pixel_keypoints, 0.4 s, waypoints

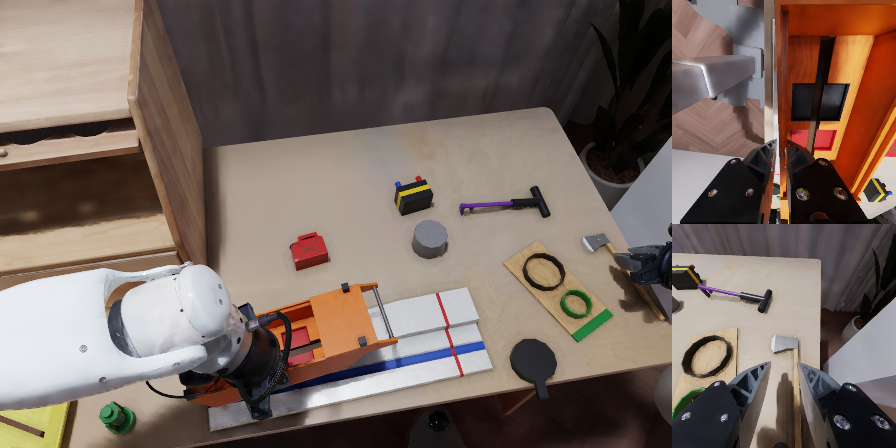R 513 57 875, -29 -14 95, 93 -26 24, 31. L -70 207 695, 35 47 81, -26 -78 57, 7. Camera 817, 0 -55 -84

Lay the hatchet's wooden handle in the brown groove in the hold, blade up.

R856576509783558509809543508 L411694506446718506449738512
